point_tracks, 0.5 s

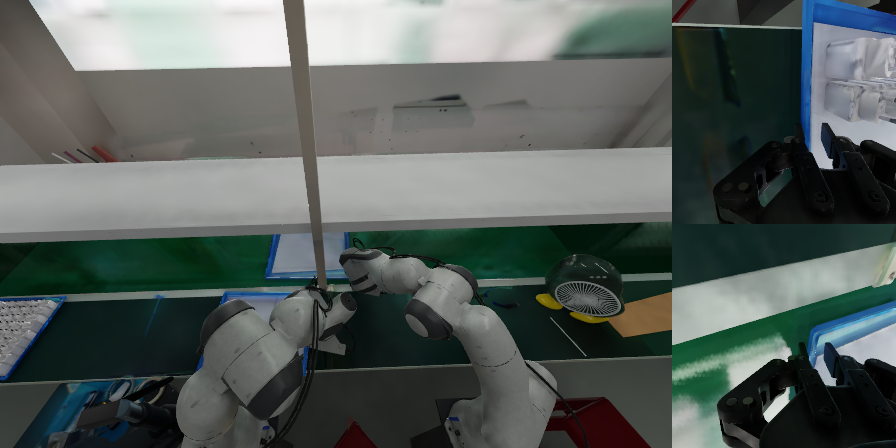R 72 249 1304, -38 25 89, -91 -29 -31, 24. L -116 480 1074, -47 64 61, -88 -35 -31, 25. Camera 1142, -1 -69 -72
0: (361.4, 271.2, 1.197)
1: (354.2, 274.4, 1.311)
2: (346.4, 272.3, 1.297)
10: (320.4, 328.0, 1.001)
11: (303.0, 338.4, 1.067)
12: (312.9, 340.7, 1.081)

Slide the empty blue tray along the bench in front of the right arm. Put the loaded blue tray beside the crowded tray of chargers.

0: (360.0, 270.3, 1.209)
1: (351.2, 272.9, 1.320)
2: (347.7, 271.9, 1.314)
10: (320.5, 327.7, 1.009)
11: (306.2, 338.4, 1.080)
12: (310.6, 339.4, 1.086)
